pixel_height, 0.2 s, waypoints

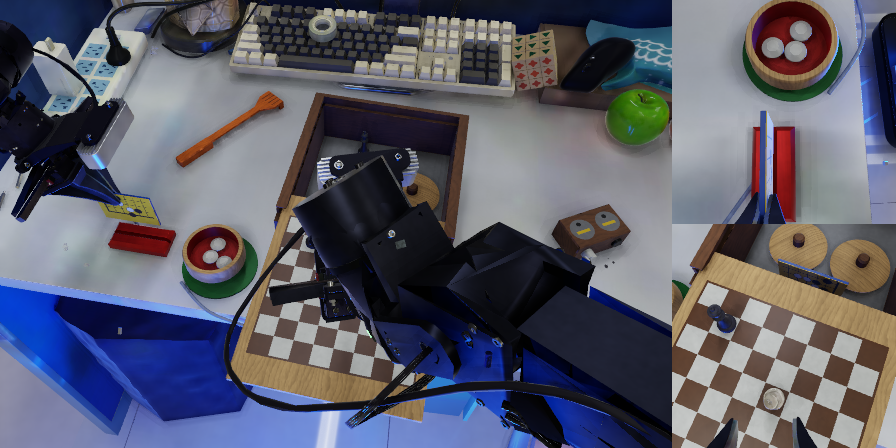R 26 442 265, -11 77 63, 99 0 17, 25. L -258 513 403, 56 82 -10, -19 0 -98, 3. Camera 605, 0 82 58, 100 0 0

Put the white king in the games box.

R366268162500501500501 L112196093500500500497
